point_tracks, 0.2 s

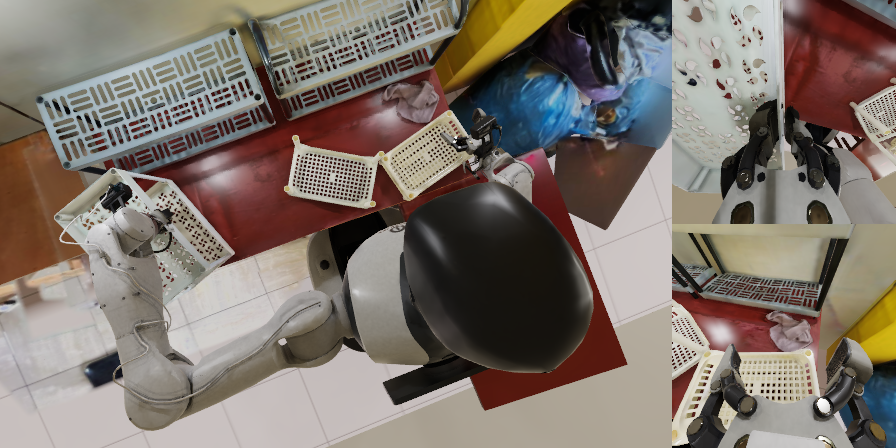R 377 -322 980, -56 -79 24, 82 -57 2, 120. L -474 -15 873, -16 -17 97, 77 -64 1, 3. Camera 1180, 5 3 -100
0: (482.6, 149.1, 0.950)
1: (438.4, 133.6, 0.978)
2: (474.9, 108.1, 0.981)
10: (147.1, 226.0, 0.756)
11: (168.9, 215.8, 0.873)
12: (162.4, 221.1, 0.873)

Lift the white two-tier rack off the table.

10: (147.0, 226.0, 0.756)
11: (168.4, 216.1, 0.873)
12: (162.9, 220.8, 0.873)
